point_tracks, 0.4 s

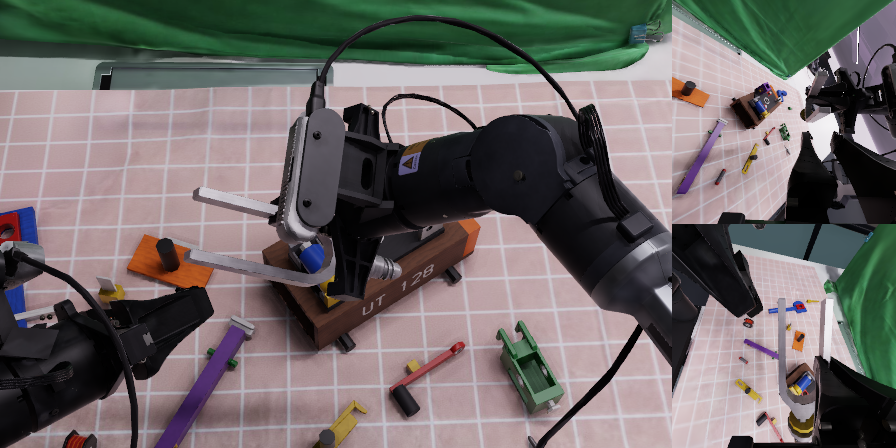R -38 -7 685, -71 14 69, 9 -95 28, 8. L -113 60 631, 71 -36 61, 58 -19 -79, 27. Camera 861, 0 -49 -87
0: (404.6, 189.4, 0.602)
1: (285.3, 231.5, 0.681)
2: (289.1, 197.7, 0.689)
10: (25.6, 385.8, 0.558)
11: (193.8, 303.1, 0.613)
12: (165.0, 310.5, 0.650)

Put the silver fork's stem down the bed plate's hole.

0: (381.7, 192.7, 0.598)
1: (257.7, 230.4, 0.672)
2: (259.1, 205.3, 0.677)
10: (25.5, 385.6, 0.558)
11: (193.5, 303.0, 0.613)
12: (165.1, 310.3, 0.650)
